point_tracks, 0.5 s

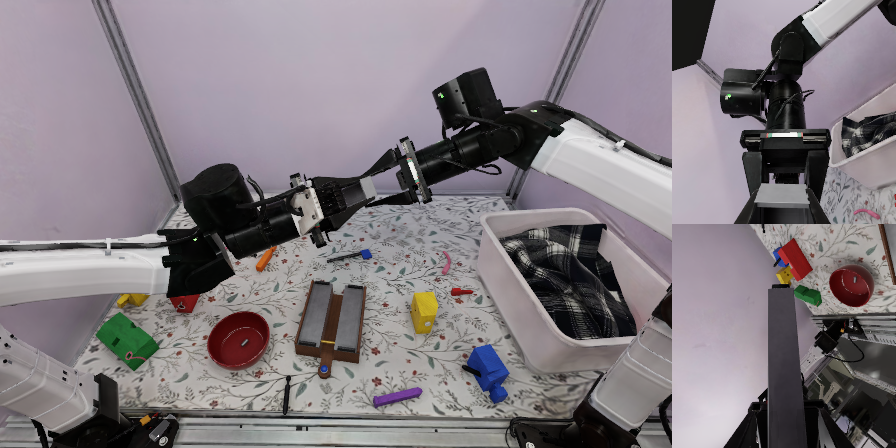R 52 -54 514, -89 34 29, 36 93 0, 42. L 36 -47 450, 93 -36 10, 36 93 2, 29. Camera 649, -1 -77 -64
0: (441.6, 161.2, 0.479)
1: (361.3, 172.9, 0.514)
2: (375.0, 208.7, 0.514)
10: (281.2, 221.1, 0.438)
11: (367.6, 207.0, 0.450)
12: (355.3, 174.6, 0.449)

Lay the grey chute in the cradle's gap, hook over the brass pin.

0: (461.5, 154.6, 0.463)
1: (376.5, 165.4, 0.494)
2: (390.4, 203.6, 0.495)
10: (281.2, 221.2, 0.438)
11: (363.9, 197.4, 0.450)
12: (358.9, 184.2, 0.450)
